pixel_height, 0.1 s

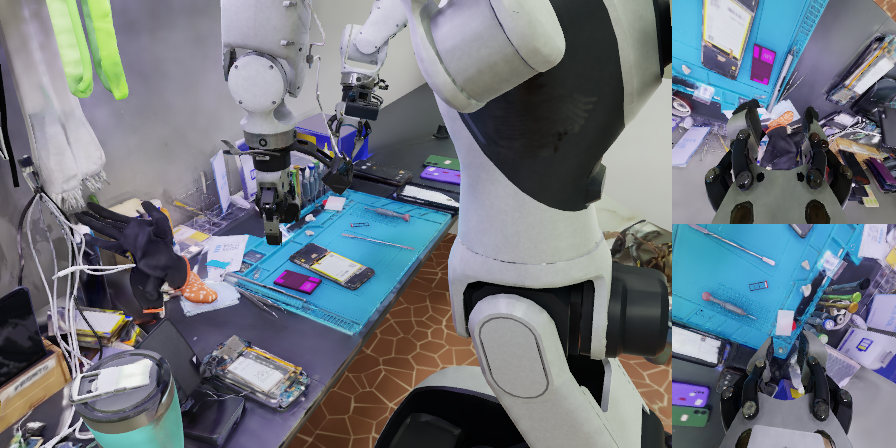R 18 418 1055, -18 89 -42, -98 -18 4, 33. L -93 406 701, 3 100 1, -10 1 -99, 55. Camera 549, 0 49 87, 100 0 0

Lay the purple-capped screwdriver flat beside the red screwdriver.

R336148143490515497501 L273222159500493498501
